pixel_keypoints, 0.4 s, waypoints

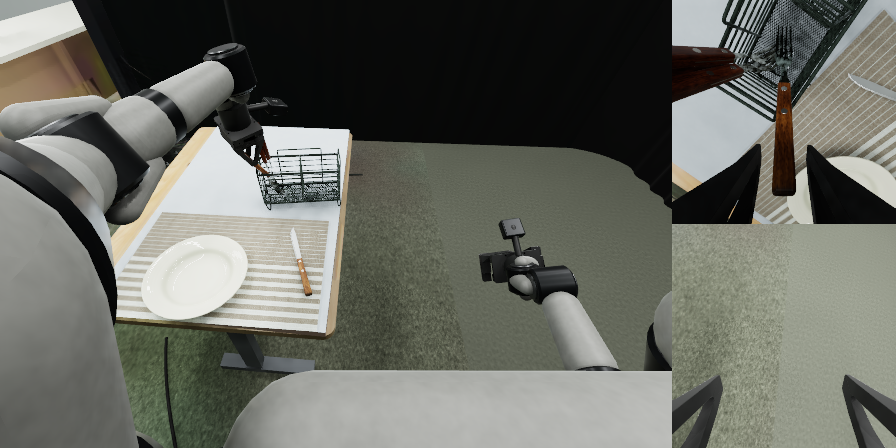R 421 92 771, 13 -6 99, 98 -15 -14, 89. L -195 -151 682, 5 60 80, 59 63 -51, 33. Base. Camera 568, 0 -70 -72

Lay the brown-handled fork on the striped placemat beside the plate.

R686568500 L398334506419410512412397500 B500500500
